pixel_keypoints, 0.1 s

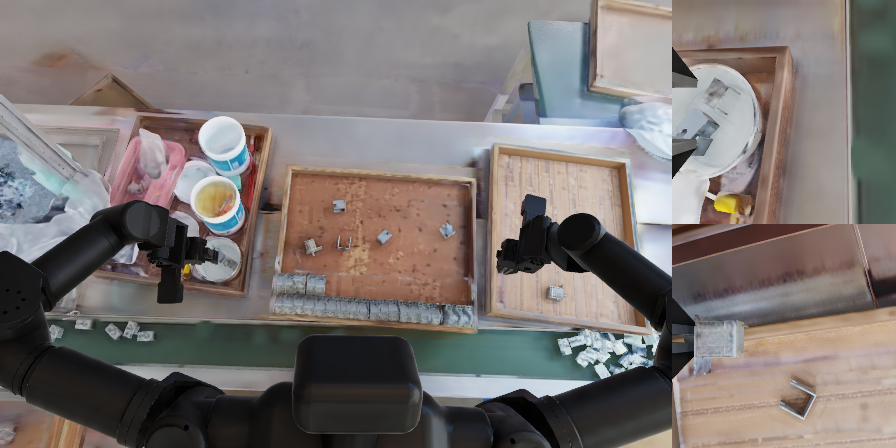R 414 107 1139, 0 36 93, 96 25 -9, 6. L -321 86 1153, 20 26 94, -98 4 20, 38. Camera 1227, 0 -36 -93

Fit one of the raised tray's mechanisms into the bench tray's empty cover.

R691549534669568531676572530 L347536500360552501383551499
